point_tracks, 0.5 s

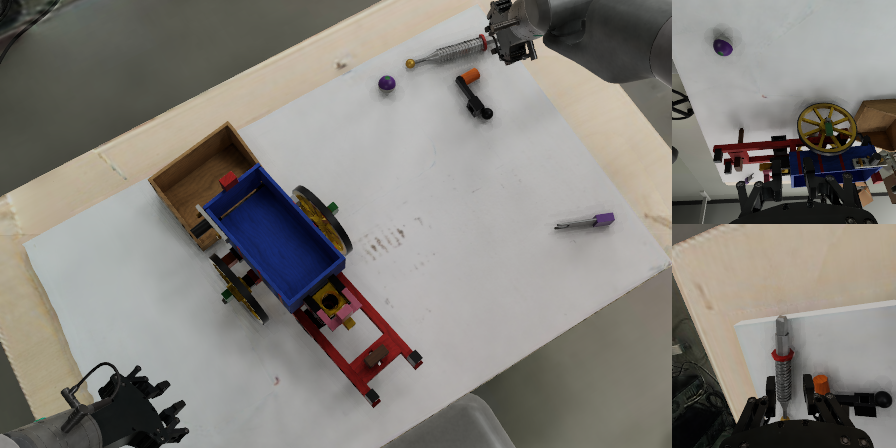R 235 -272 1104, -9 -6 99, 31 95 9, 26. L -188 193 826, 38 -4 92, -65 -72 24, 21. Camera 1038, 0 -31 -95
0: (525.2, 21.3, 0.985)
1: (492.5, 22.8, 1.102)
2: (501.4, 53.0, 1.106)
10: (89.1, 433.7, 0.715)
11: (153.3, 386.4, 0.830)
12: (175.5, 415.3, 0.821)

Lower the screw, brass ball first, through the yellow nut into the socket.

0: (526.5, 20.7, 1.002)
1: (494.5, 18.6, 1.118)
2: (502.8, 49.6, 1.124)
10: (88.9, 433.7, 0.715)
11: (153.4, 386.6, 0.830)
12: (175.2, 415.1, 0.821)
